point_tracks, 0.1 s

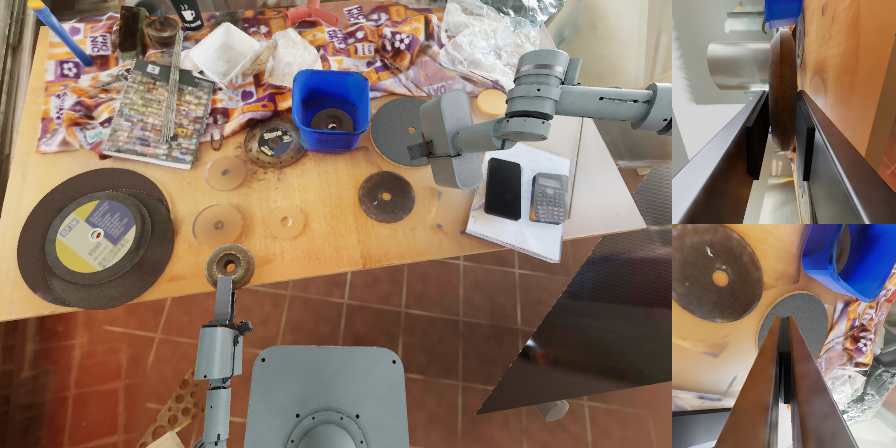R 171 -160 680, -18 -16 97, -28 -94 -20, 0. L -228 128 670, -6 -92 38, -2 38 92, 19. Base. Head 0 70. Camera 754, 2 -34 -94
0: (445.6, 143.7, 0.563)
1: (417.7, 153.3, 0.682)
2: (415.6, 144.0, 0.678)
10: (222.5, 346.4, 0.625)
11: (229.8, 287.0, 0.688)
12: (224.2, 283.2, 0.652)
base: (0.000, 0.000, 0.000)
head: (-0.001, 1.222)

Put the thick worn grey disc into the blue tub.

0: (445.5, 143.7, 0.563)
1: (417.7, 153.3, 0.682)
2: (415.6, 144.0, 0.678)
10: (221.0, 334.3, 0.594)
11: (228.9, 273.1, 0.654)
12: (226.1, 270.2, 0.636)
base: (0.000, 0.000, 0.001)
head: (0.000, 1.220)
